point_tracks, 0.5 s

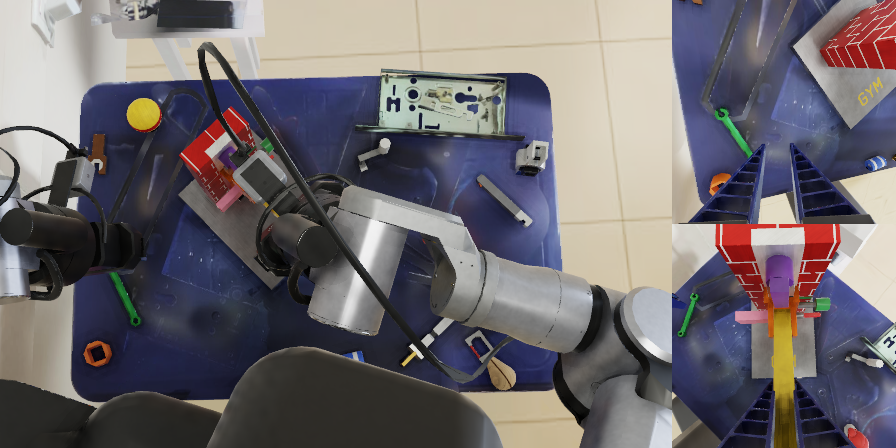R -57 -8 997, -34 -17 93, 70 -70 13, 18. L -262 42 1071, 26 5 97, 96 -14 -25, 26. Camera 1166, 0 -18 -98
0: (320.4, 235.3, 0.886)
1: (277.1, 228.3, 0.995)
2: (299.7, 206.1, 1.000)
10: (80.5, 255.4, 0.956)
11: (148.3, 254.5, 1.066)
12: (116.0, 259.2, 1.077)

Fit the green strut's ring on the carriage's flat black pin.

0: (320.3, 235.2, 0.886)
1: (282.4, 223.0, 0.996)
2: (294.3, 211.3, 0.999)
10: (73.8, 251.0, 0.973)
11: (132.4, 259.3, 1.088)
12: (99.4, 271.1, 1.092)
